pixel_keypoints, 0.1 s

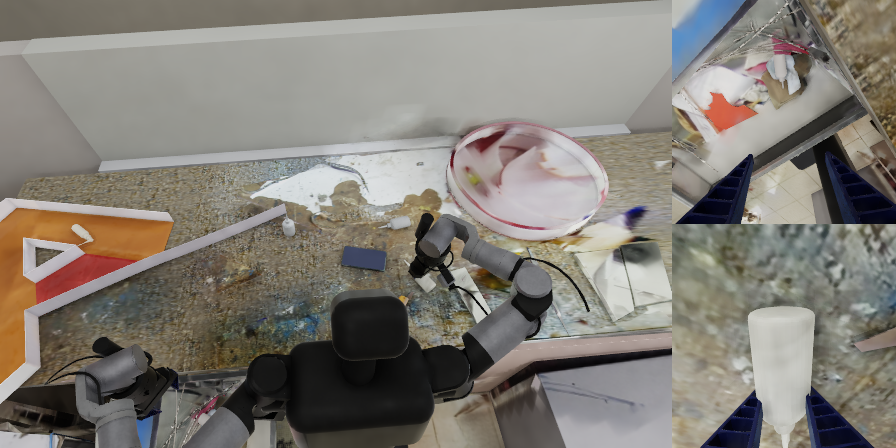R 285 176 1267, 2 56 83, -80 50 -32, 33. L -463 480 1008, 2 57 82, 51 -71 48, 64. Camera 1166, -2 -57 -82

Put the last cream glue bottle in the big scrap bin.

R589548489584571487580576495 L316740503348731504324777502
